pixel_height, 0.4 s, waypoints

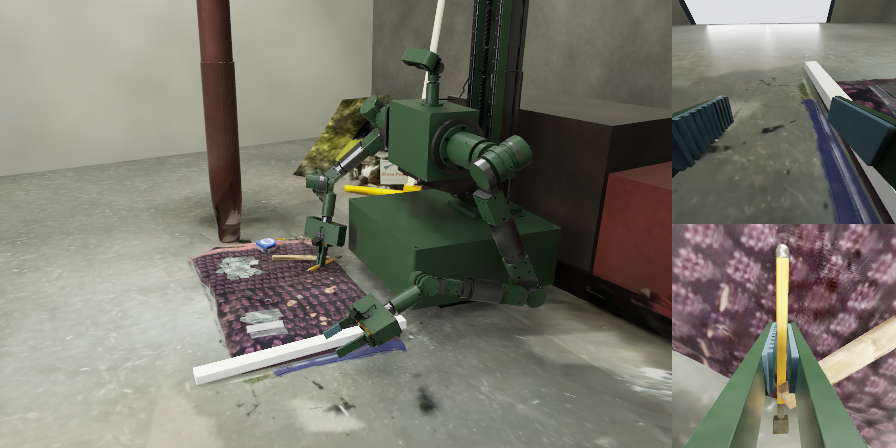R -54 846 1922, -14 98 -15, -76 -1 65, 8. L -2 781 1282, -86 39 -33, -36 1 93, 86. Camera 861, 0 34 94, 100 0 0

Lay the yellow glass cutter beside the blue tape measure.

R324263019500499500492 L335342079500500500500
